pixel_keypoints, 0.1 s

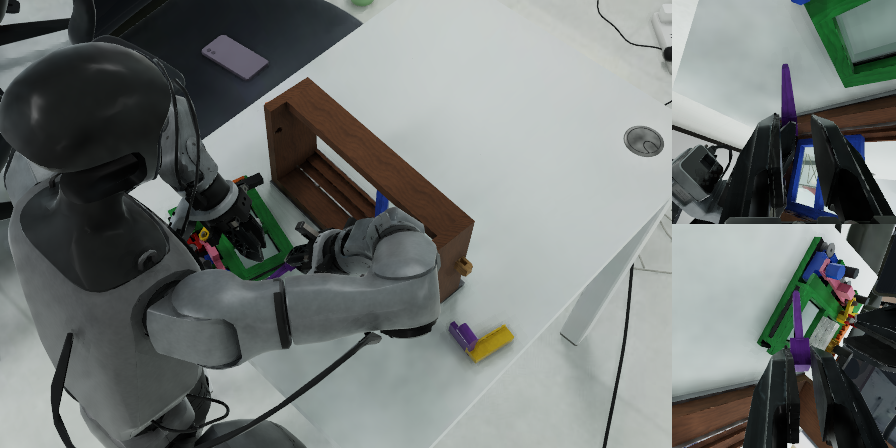R -56 51 1125, -57 14 81, -72 -55 -42, 11. L -103 33 1118, 50 65 57, 8 -69 72, 20. Camera 1054, 0 -55 -84

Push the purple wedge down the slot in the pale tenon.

R527561473479580475468569479 L371446500426524499421551501
